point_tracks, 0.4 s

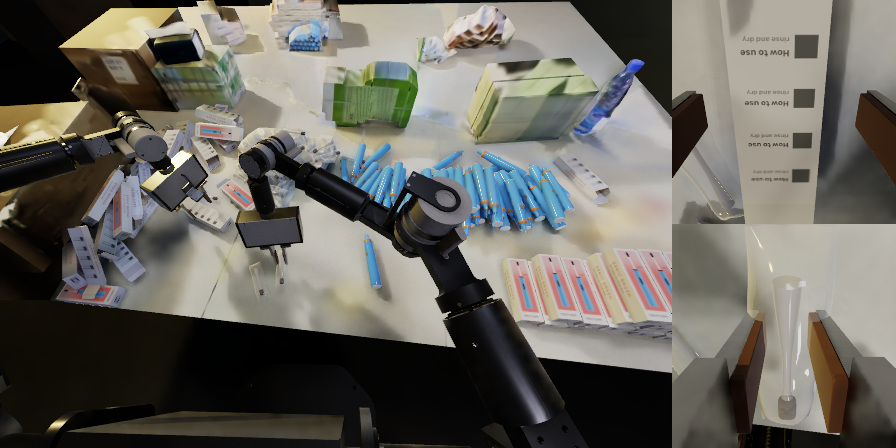R -149 98 699, 5 74 67, 100 -9 3, 17. L -413 -50 781, 5 53 85, -47 76 -45, 61. Base. Head 0 46. Camera 686, -5 -52 -85
0: (271.9, 228.1, 0.618)
1: (274.5, 260.7, 0.699)
2: (288.3, 259.4, 0.700)
10: (177.4, 181.2, 0.679)
11: (190.5, 217.6, 0.763)
12: (209.3, 197.9, 0.799)
base: (0.000, 0.000, 0.000)
head: (0.000, 0.798)

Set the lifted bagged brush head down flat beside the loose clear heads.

0: (269.6, 229.5, 0.617)
1: (276.8, 261.8, 0.697)
2: (284.1, 261.0, 0.698)
10: (177.6, 181.3, 0.679)
11: (190.5, 217.8, 0.763)
12: (209.5, 197.9, 0.799)
